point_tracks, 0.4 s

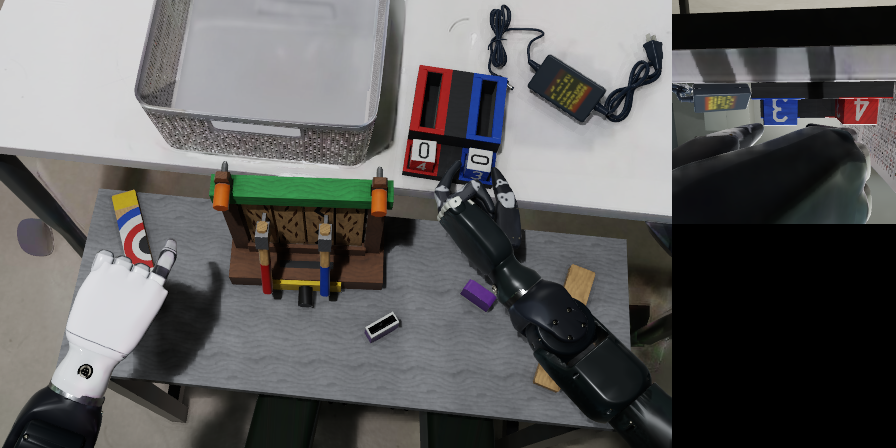R 174 -68 919, 17 -80 58, -98 -17 5, 37, tips -29 82 168, -31 140 177, -32 98 117, -51 101 113, -69 103 108. L -195 40 833, 9 -50 86, 47 -74 -48, 41, tips -12 92 170, -14 150 179, 0 104 118, 20 108 119, 38 109 119. Camera 875, 0 -36 -93
0: (470.3, 248.4, 0.850)
1: (499.5, 173.0, 0.917)
2: (454.0, 165.4, 0.920)
3: (-0.029, 0.082, 0.168)
4: (-0.031, 0.140, 0.177)
5: (-0.032, 0.098, 0.117)
6: (-0.051, 0.101, 0.113)
7: (-0.069, 0.103, 0.108)
10: (126.1, 325.8, 0.729)
11: (172.1, 240.0, 0.818)
12: (152.7, 278.6, 0.847)
13: (-0.012, 0.092, 0.170)
14: (-0.014, 0.150, 0.179)
15: (0.000, 0.104, 0.118)
16: (0.020, 0.108, 0.119)
17: (0.038, 0.109, 0.119)

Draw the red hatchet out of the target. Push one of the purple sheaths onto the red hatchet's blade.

0: (497.5, 283.3, 0.824)
1: (507.1, 201.0, 0.901)
2: (454.1, 205.7, 0.904)
3: (-0.029, 0.083, 0.168)
10: (181.7, 334.1, 0.732)
11: (224.1, 246.2, 0.817)
12: (185.0, 269.4, 0.840)
13: (-0.012, 0.093, 0.169)
14: (-0.014, 0.149, 0.179)
